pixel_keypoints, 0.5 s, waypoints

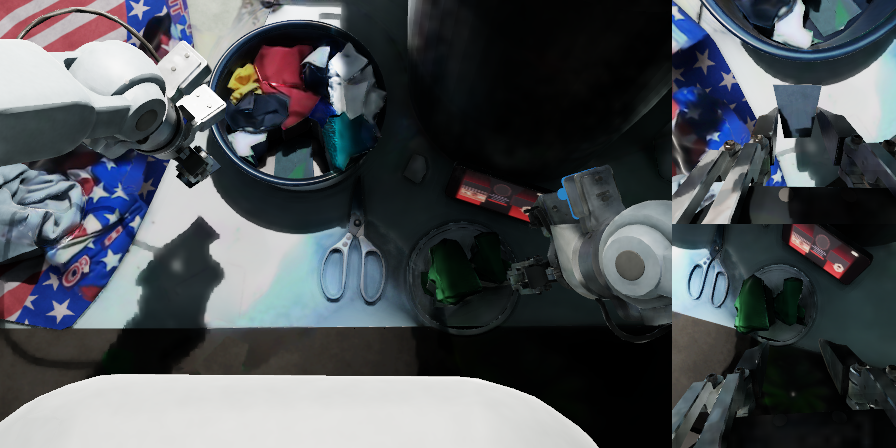R 237 58 1022, -15 11 98, 94 -28 18, 49. L -186 -77 1113, 10 18 98, 72 66 -20, 35. Camera 1174, 0 -29 -96

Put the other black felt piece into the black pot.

R734561500665584500719558500 L385285524413333525403319518
